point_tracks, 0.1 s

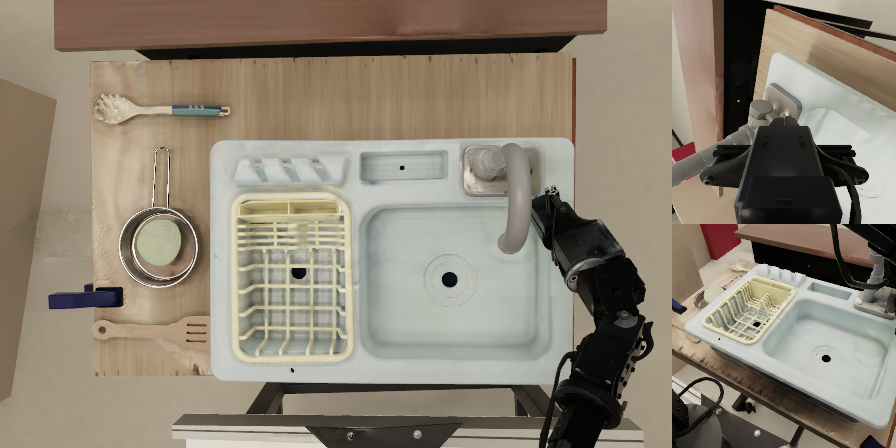R 206 -16 646, -17 -64 74, 29 69 66, 0. Camera 788, -7 3 -100
0: (598.7, 294.9, 0.557)
1: (540.8, 200.6, 0.640)
2: (542.4, 214.8, 0.653)

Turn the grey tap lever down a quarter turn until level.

0: (631.9, 312.7, 0.529)
1: (566.2, 204.4, 0.605)
2: (568.7, 232.3, 0.631)
